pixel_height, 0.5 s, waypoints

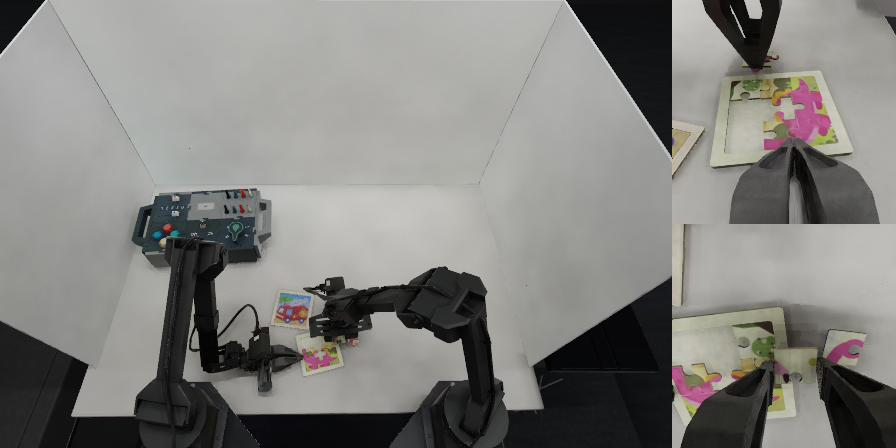R 25 986 316, 0 100 -1, 99 0 14, 27. L -80 1005 269, 92 36 14, 15 0 -99, 0. Camera 1018, 1 83 56, 100 -2 0

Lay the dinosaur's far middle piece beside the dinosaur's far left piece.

R367336033500511501493 L298359000498499506500
